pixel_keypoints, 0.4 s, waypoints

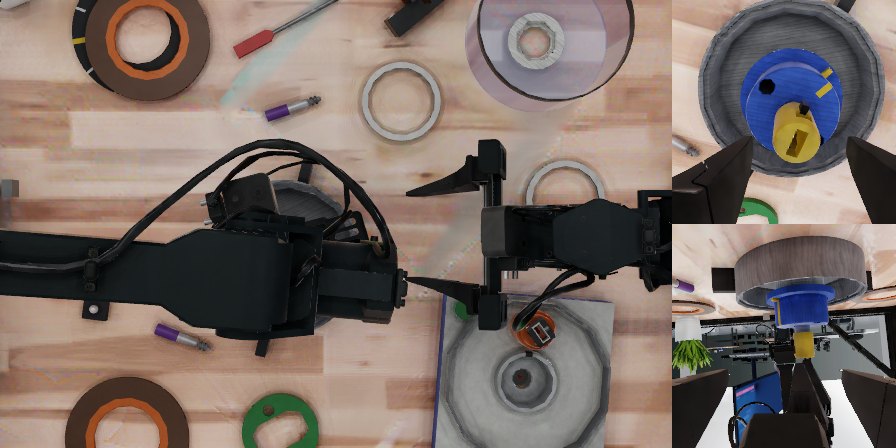R 83 12 727, -94 1 35, -1 100 -7, 79. L -58 38 716, 0 -1 100, 97 -26 0, 50. Camera 856, 0 0 -100

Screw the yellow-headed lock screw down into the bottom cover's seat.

R704516499582441500581594499 L432569530478542525408571525
